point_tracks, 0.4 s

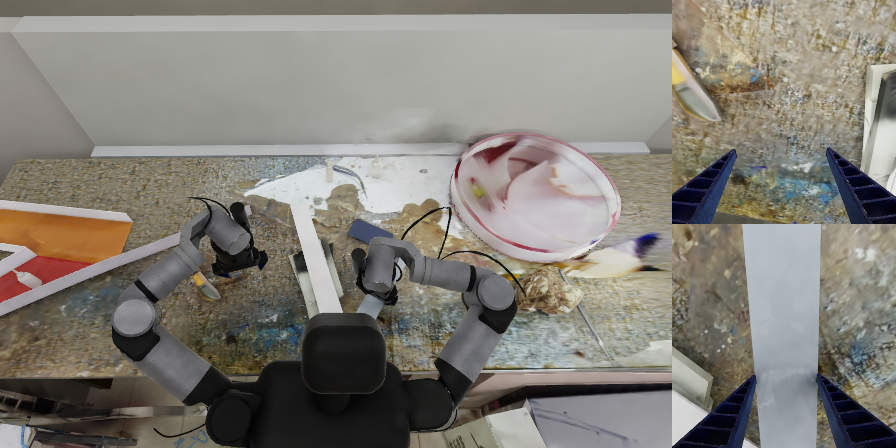R 123 225 1141, 8 41 91, 85 44 -28, 60. L -277 146 1131, -3 44 90, 96 -24 16, 89. Camera 1160, 0 -55 -84
0: (376.6, 287.4, 1.032)
1: (364.5, 290.8, 1.153)
2: (387.6, 303.7, 1.130)
10: (237.1, 257.7, 1.023)
11: (262.8, 267.2, 1.139)
12: (227.2, 276.7, 1.122)

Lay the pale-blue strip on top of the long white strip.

0: (356.5, 280.6, 1.041)
1: (350.0, 288.8, 1.154)
2: (362.3, 291.8, 1.149)
10: (237.5, 258.0, 1.024)
11: (263.3, 267.6, 1.140)
12: (227.2, 277.0, 1.123)
